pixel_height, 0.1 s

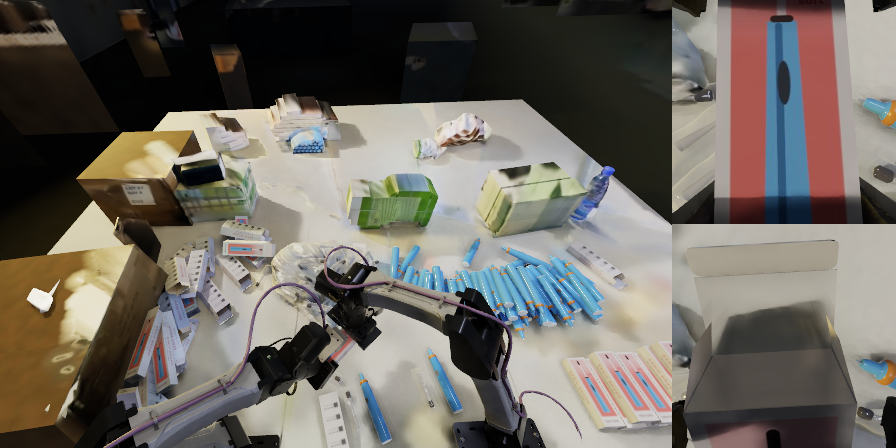R 28 774 340, -1 100 -3, 69 -1 -72, 84. L -42 773 273, 40 83 39, 69 1 -72, 49. Camera 882, -2 71 70, 100 2 0

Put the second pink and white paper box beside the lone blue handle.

R351334109498500502501 L327359109500500500495
